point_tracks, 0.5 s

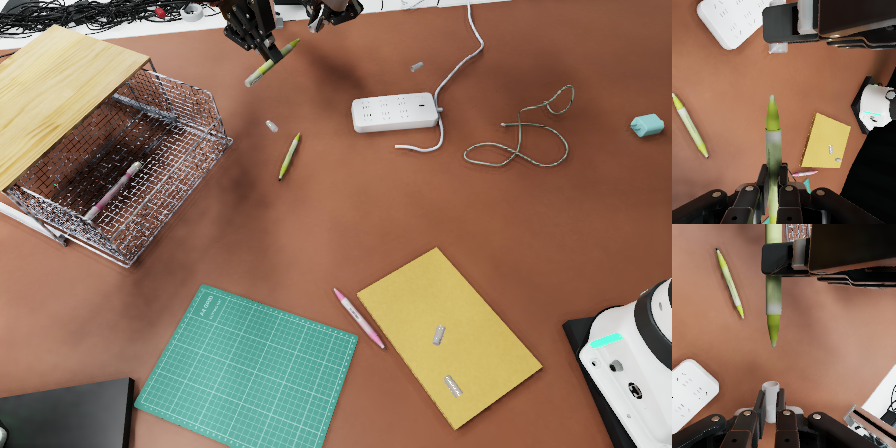R -34 -367 780, -30 30 91, -78 -63 -5, 13. L -109 -287 737, 56 75 34, 57 -5 -82, 12. Camera 716, -3 -53 -85
0: (337.2, -33.9, 0.672)
1: (324.4, 27.8, 0.781)
2: (310.4, 16.0, 0.780)
10: (227.0, -9.4, 0.696)
11: (276.9, 52.8, 0.724)
12: (268.5, 59.7, 0.750)

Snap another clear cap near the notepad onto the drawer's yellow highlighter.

0: (332.3, -30.3, 0.671)
1: (316.8, 28.3, 0.780)
2: (308.2, 21.1, 0.779)
10: (227.0, -9.4, 0.696)
11: (275.2, 54.2, 0.729)
12: (270.0, 58.5, 0.745)
